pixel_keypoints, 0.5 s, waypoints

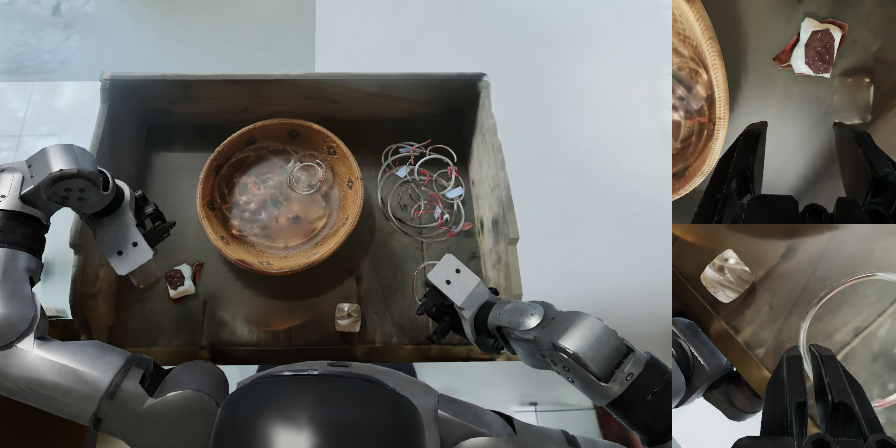R 134 120 551, -44 4 90, 68 -63 37, 5. L -272 19 559, 7 43 90, -86 49 -17, 38. Camera 665, 0 -32 -95

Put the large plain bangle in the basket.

R660643501589626503597611499 L266459500297534499336503501
